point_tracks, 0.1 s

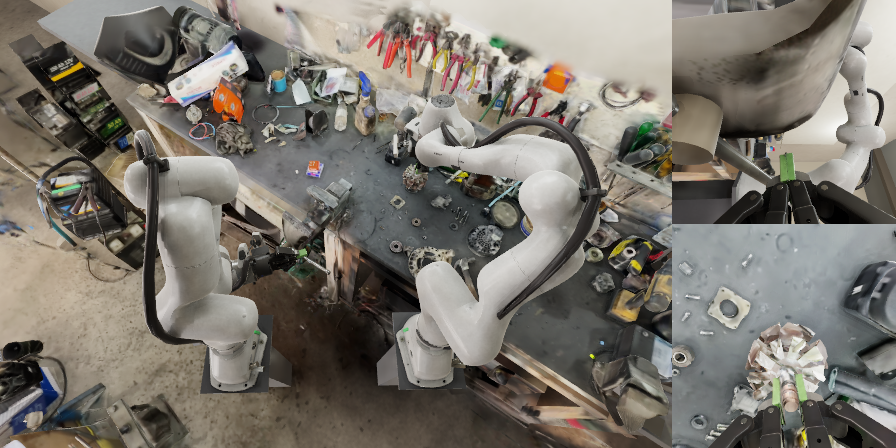R 312 -205 1326, 1 45 89, -1 -89 45, 16. L -109 97 1172, 95 -28 10, -9 -59 -80, 0. Camera 1207, 0 -46 -89
0: (425.6, 149.4, 1.219)
1: (419.2, 173.5, 1.318)
2: (418.0, 165.7, 1.334)
10: (268.2, 263.7, 1.161)
11: (302.7, 251.5, 1.164)
12: (303.7, 254.7, 1.180)

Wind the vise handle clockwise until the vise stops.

0: (425.6, 149.4, 1.219)
1: (418.9, 171.8, 1.321)
2: (418.3, 167.5, 1.330)
